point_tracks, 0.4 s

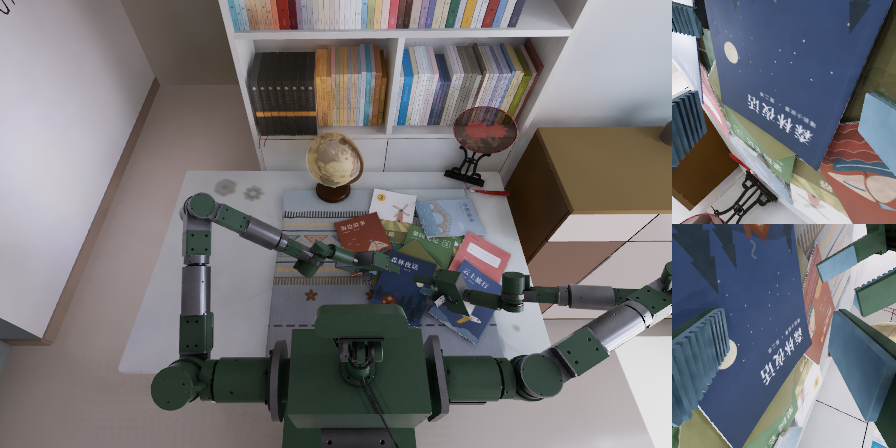R 268 193 1211, -70 -8 71, -46 -72 -53, 56. L 158 149 1240, 70 29 65, -71 13 70, 86. Camera 1191, -1 -56 -83
0: (456.1, 293.1, 1.126)
1: (425.1, 292.7, 1.231)
2: (417.0, 277.4, 1.191)
10: (360.4, 261.7, 1.162)
11: (372.2, 270.9, 1.277)
12: (398.3, 269.3, 1.203)

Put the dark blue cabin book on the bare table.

0: (455.4, 292.4, 1.137)
1: (426.3, 294.8, 1.250)
2: (415.0, 273.8, 1.194)
10: (361.1, 264.5, 1.180)
11: (372.8, 272.9, 1.295)
12: (398.4, 271.5, 1.221)
